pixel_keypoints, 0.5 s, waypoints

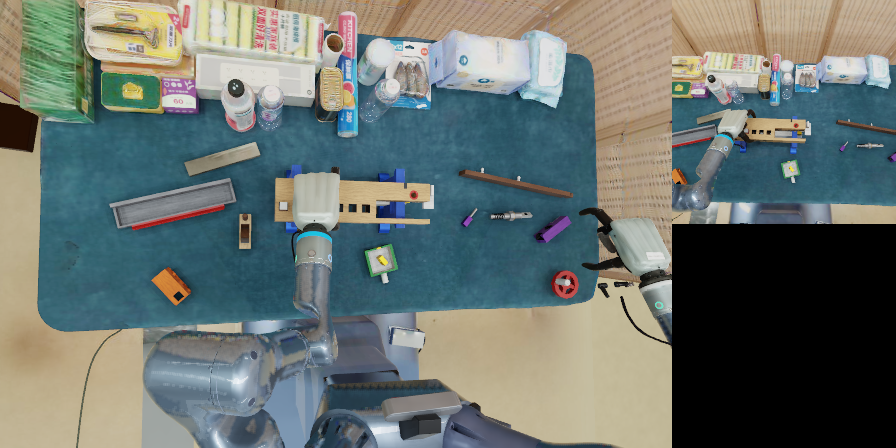R 522 33 825, -55 1 83, -10 -99 -6, 98, tips -26 72 139, -34 154 141, -40 78 98, -55 78 85, -68 79 71. L -1 -43 770, 32 4 95, 0 -100 4, 82, tips -3 81 136, 11 147 149, 17 79 86, 33 80 75, 51 81 70. Camera 948, 20 -4 -98

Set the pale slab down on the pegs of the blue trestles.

R818526499749567500746480500t500502499i500500500 L476460523498449519499490520t500500500i500499500l500500500
